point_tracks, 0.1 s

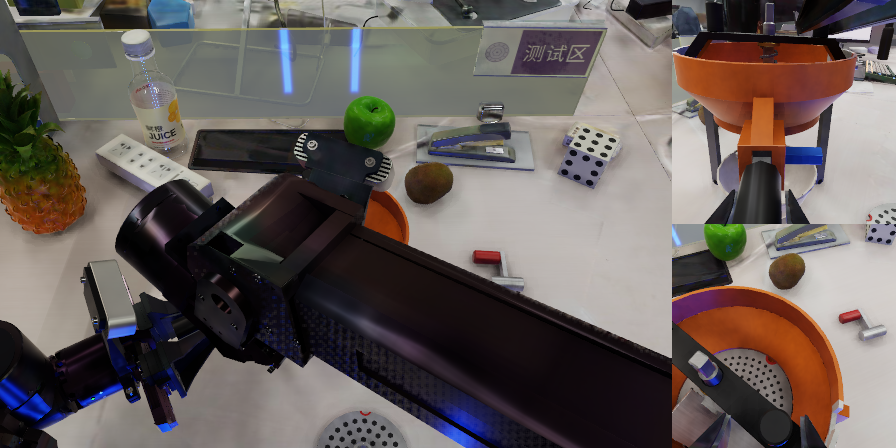R 8 24 502, 32 -16 93, 91 32 -26, 33. L -115 89 552, 88 -39 28, 48 67 -57, 20. Camera 604, 0 -65 -76
0: (291.2, 287.5, 0.390)
1: (317.8, 241.7, 0.509)
2: (372.2, 261.2, 0.495)
10: (95.6, 371.2, 0.518)
11: (225.6, 330.9, 0.540)
12: (210.8, 299.4, 0.563)

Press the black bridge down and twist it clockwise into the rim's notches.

0: (291.3, 278.1, 0.385)
1: (319.1, 232.0, 0.503)
2: (375.6, 252.6, 0.489)
10: (95.6, 371.2, 0.518)
11: (221.7, 322.7, 0.546)
12: (214.4, 307.1, 0.557)
